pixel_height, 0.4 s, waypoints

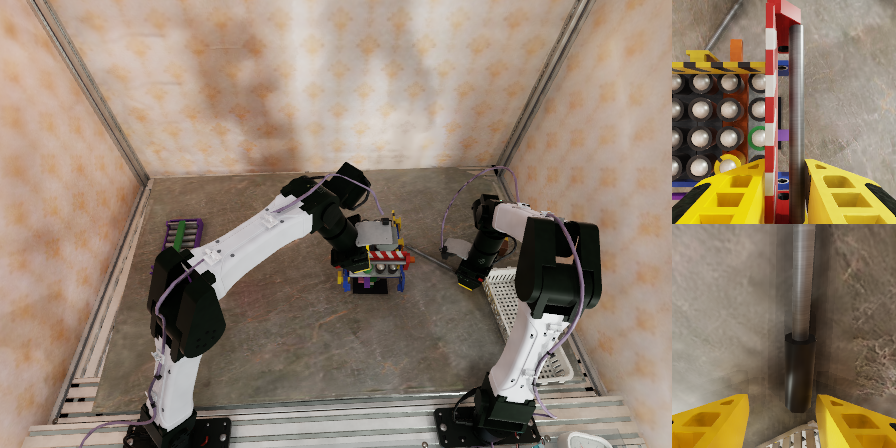R 363 809 473, 2 100 -5, 57 3 82, 38. L 72 642 419, 51 86 3, -1 4 -100, 20. Camera 833, 1 78 62, 100 -2 0

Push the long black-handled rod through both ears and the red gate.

R469275021505499500501 L365258192499500500480
